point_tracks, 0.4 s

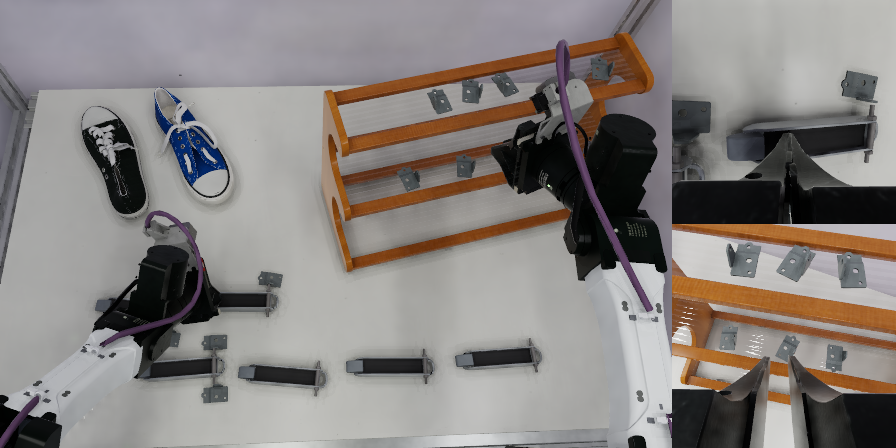R 236 -109 824, -42 -62 66, 90 -37 23, 17. L -206 121 1004, 24 -26 94, 95 -16 -28, 0. Camera 1003, 4 -42 -91
0: (561.3, 196.4, 0.745)
1: (492.6, 150.9, 0.820)
2: (514.9, 141.9, 0.829)
10: (181.7, 324.0, 0.891)
11: (220.8, 294.1, 1.001)
12: (210.4, 295.6, 1.007)

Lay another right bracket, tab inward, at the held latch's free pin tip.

0: (594.3, 168.6, 0.742)
1: (534.8, 121.0, 0.825)
2: (559.8, 116.4, 0.831)
10: (180.9, 327.0, 0.894)
11: (219.2, 298.7, 1.006)
12: (208.8, 300.2, 1.011)
